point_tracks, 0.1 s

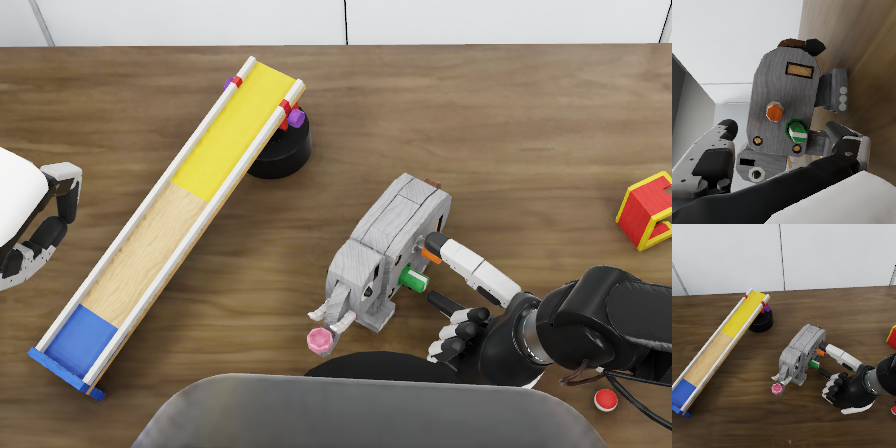R 102 52 880, -65 -58 49, 9 58 81, 89, tips -5 83 187, -4 191 181, -14 122 115, -33 124 111, -52 127 109. L -222 1 727, 30 10 95, 43 -90 -3, 0, tips 8 139 168, 7 154 171, 17 123 114, 36 124 110, 55 127 108. Camera 864, -6 -52 -85
0: (531.0, 356.4, 0.821)
1: (439.3, 245.8, 0.836)
2: (439.2, 304.5, 0.924)
3: (-0.005, 0.083, 0.187)
4: (-0.004, 0.191, 0.181)
5: (-0.014, 0.122, 0.115)
6: (-0.033, 0.124, 0.111)
7: (-0.052, 0.127, 0.109)
10: (-38.9, 206.7, 0.613)
11: (68.7, 213.7, 0.726)
12: (58.5, 235.9, 0.727)
13: (0.008, 0.139, 0.168)
14: (0.007, 0.154, 0.171)
15: (0.017, 0.123, 0.114)
16: (0.036, 0.124, 0.110)
17: (0.055, 0.127, 0.108)

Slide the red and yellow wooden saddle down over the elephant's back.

0: (532.2, 354.9, 0.821)
1: (441.1, 242.6, 0.834)
2: (441.3, 303.2, 0.926)
4: (-0.004, 0.190, 0.181)
10: (-38.9, 206.7, 0.613)
11: (68.8, 213.7, 0.726)
12: (58.6, 235.9, 0.727)
13: (0.008, 0.139, 0.169)
